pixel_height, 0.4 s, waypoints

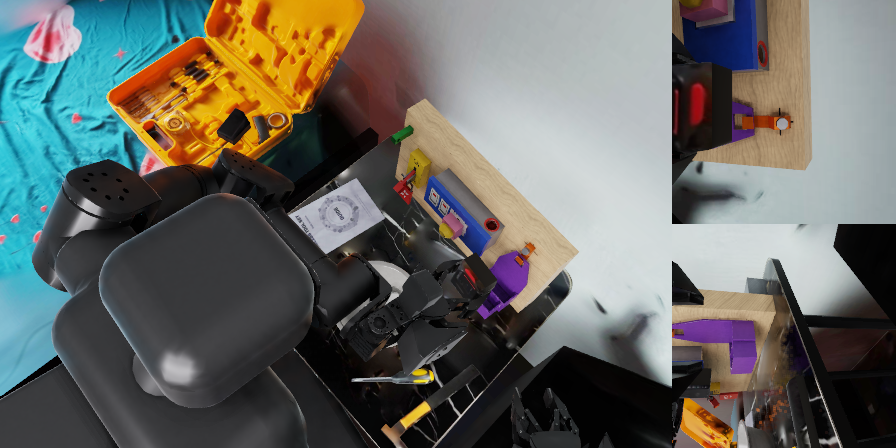R 321 955 165, -1 42 91, -100 1 -2, 42. L 234 921 357, 83 20 52, 53 1 -85, 59. Camera 1086, 0 89 45, 100 0 0

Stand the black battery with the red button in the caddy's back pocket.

R533398131500500500499 L496279152508492487459
